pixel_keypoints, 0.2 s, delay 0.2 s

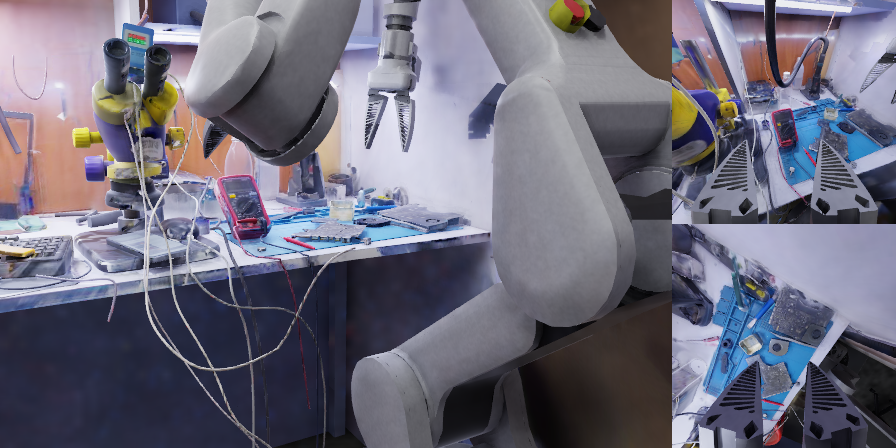R 110 -174 1315, -10 99 10, 84 14 -52, 81. L -159 -128 1048, -17 40 90, 97 -6 22, 119. Camera 288, 1 -98 -21

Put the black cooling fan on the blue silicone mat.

R545367514518444515557451502 L426314547469388524392385546
